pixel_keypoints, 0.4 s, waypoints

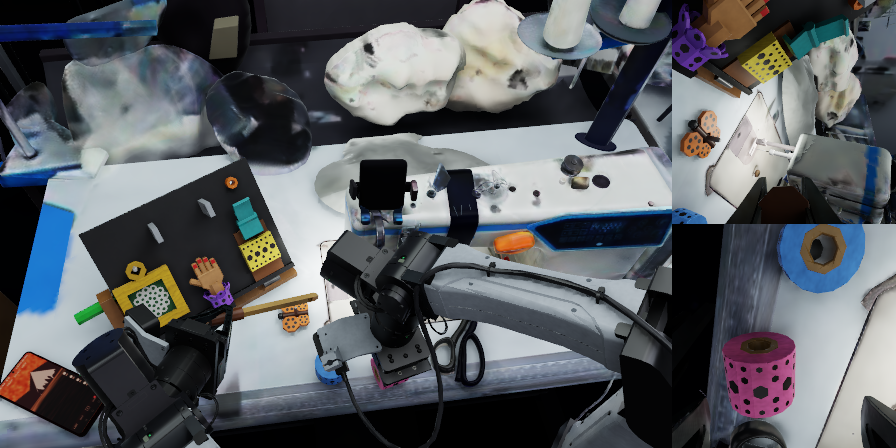R 68 177 776, -6 52 85, -35 -81 47, 76. L -150 125 725, 28 -48 83, 16 -83 -53, 17. Camera 820, 0 -58 -81

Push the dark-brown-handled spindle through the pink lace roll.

R562648519567746508541657515 L341738500389632506387649495
